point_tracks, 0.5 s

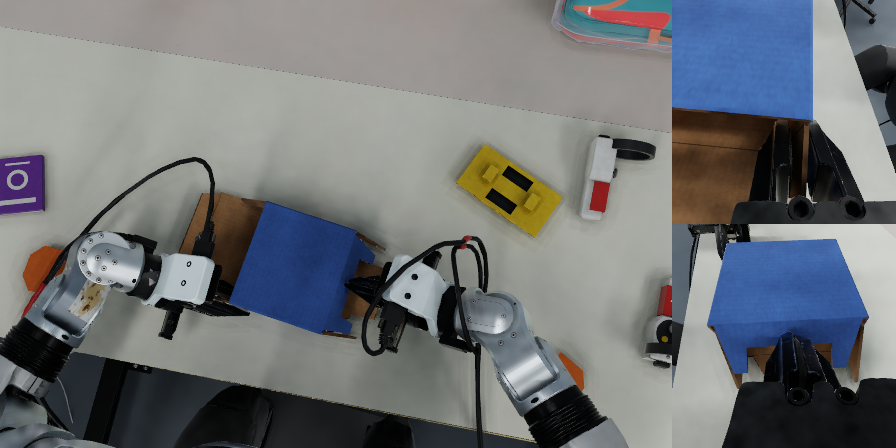R 23 68 840, -82 -17 55, 36 -90 25, 0. L -109 93 867, 82 33 47, -22 94 -26, 8. Camera 899, 0 -25 -97
0: (455.0, 310.8, 0.774)
1: (353.9, 293.7, 0.837)
2: (360.2, 277.1, 0.842)
10: (142.8, 274.8, 0.810)
11: (238.1, 317.3, 0.864)
12: (244.3, 294.0, 0.871)

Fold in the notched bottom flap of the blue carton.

0: (450.6, 312.0, 0.786)
1: (348.4, 293.0, 0.843)
2: (354.8, 276.1, 0.848)
10: (155.8, 269.5, 0.811)
11: (245.5, 321.2, 0.862)
12: (254.0, 298.8, 0.869)
